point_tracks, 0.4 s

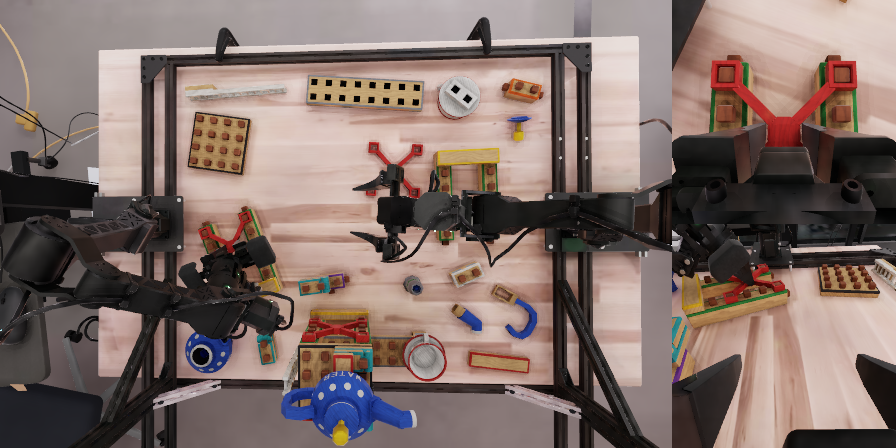R 43 -24 738, -88 -4 47, 5 -100 1, 80. L -226 48 817, -13 -46 88, 93 -36 -5, 29. Camera 850, -5 0 -100
0: (417.7, 213.6, 0.682)
1: (356.3, 237.0, 0.738)
2: (359.1, 186.3, 0.739)
10: (224.4, 278.3, 0.711)
11: (242.1, 242.1, 0.815)
12: (221.6, 249.9, 0.818)

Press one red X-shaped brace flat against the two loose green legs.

0: (417.9, 212.8, 0.683)
1: (356.4, 235.9, 0.739)
2: (359.4, 185.2, 0.739)
10: (224.5, 278.1, 0.711)
11: (245.0, 241.0, 0.815)
12: (218.9, 251.1, 0.818)
